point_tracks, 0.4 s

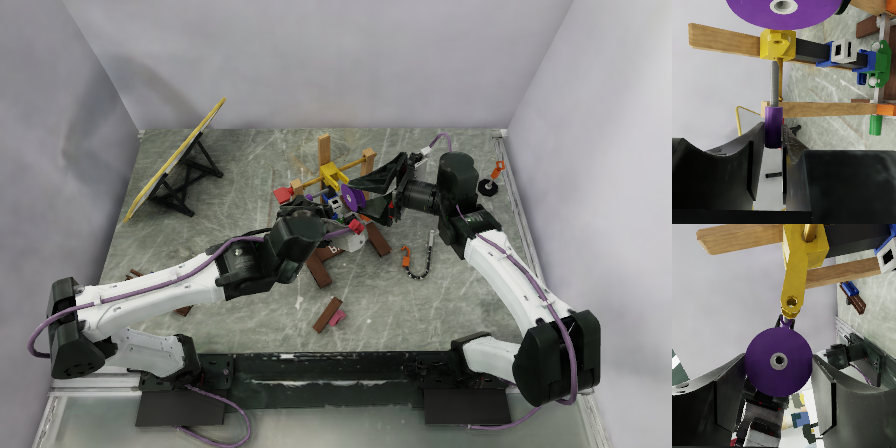R 42 -58 793, -90 -26 34, 10 65 75, 60. L -64 -40 797, 30 -59 75, 23 81 54, 16. Camera 963, 1 -51 -86
0: (417.2, 209.7, 0.752)
1: (356.3, 179.5, 0.763)
2: (358.7, 208.4, 0.823)
10: (278.6, 241.9, 0.707)
11: (305.9, 211.2, 0.806)
12: (300.9, 196.0, 0.787)

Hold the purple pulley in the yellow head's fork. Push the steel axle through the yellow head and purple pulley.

0: (415.9, 209.0, 0.756)
1: (356.5, 186.3, 0.785)
2: (357.7, 200.6, 0.814)
10: (282.6, 241.6, 0.712)
11: (308.3, 207.8, 0.807)
12: (305.5, 199.4, 0.796)
